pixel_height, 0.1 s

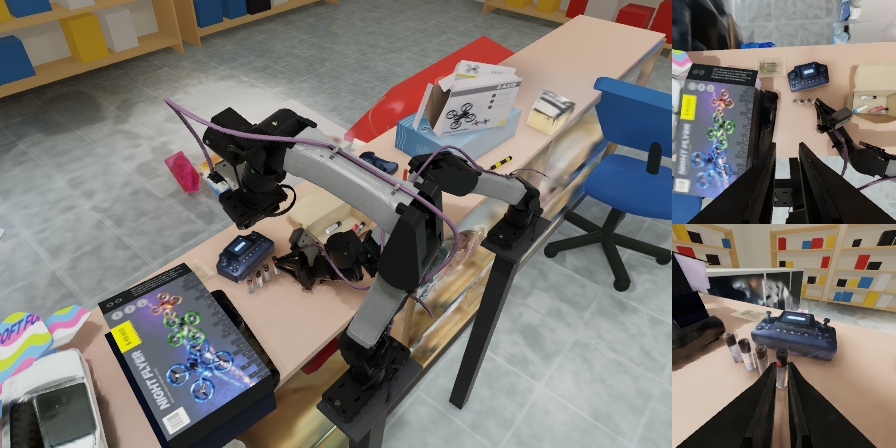R -131 814 780, -94 18 28, 28 -2 96, 11. L -165 563 648, -31 90 31, 70 0 72, 23. Camera 857, 0 66 75, 100 0 0

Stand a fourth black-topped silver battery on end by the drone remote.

R282266035499500500489 L246221294500500500499
